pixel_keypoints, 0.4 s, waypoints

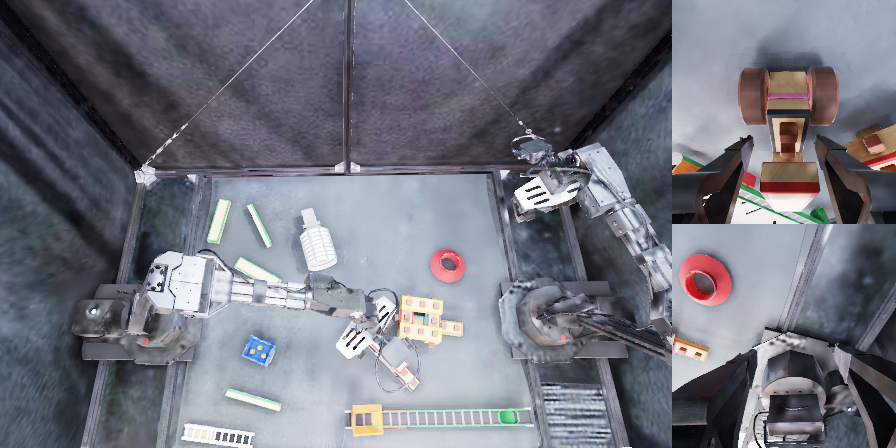R 429 -26 901, 2 40 92, 94 -33 12, 59. L 83 273 967, 21 57 79, 71 -65 28, 56. Camera 1056, -2 -40 -92

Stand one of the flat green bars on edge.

R721443500678492500712473500 L517625413540637425514678421
